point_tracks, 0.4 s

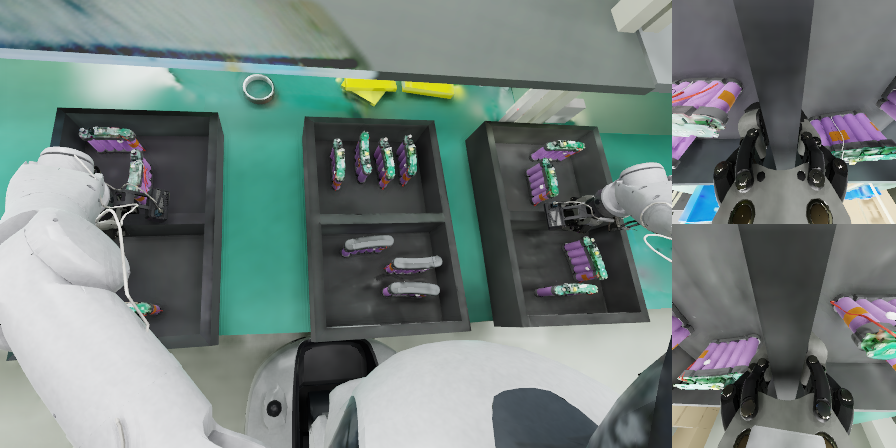R 630 -7 1003, -15 28 95, -3 -96 27, 28. L -484 3 822, -15 28 95, 7 96 -28, 29. Camera 927, 15 -28 -95
0: (597.6, 207.7, 0.889)
1: (563.0, 229.7, 0.996)
2: (559.5, 213.2, 1.010)
10: (99.7, 208.4, 0.708)
11: (123.6, 235.7, 0.815)
12: (125.6, 215.3, 0.828)

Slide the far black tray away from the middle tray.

0: (597.8, 208.4, 0.890)
1: (562.6, 225.6, 1.001)
2: (561.1, 218.8, 1.007)
10: (97.8, 207.5, 0.707)
11: (122.6, 228.5, 0.818)
12: (123.5, 220.2, 0.824)
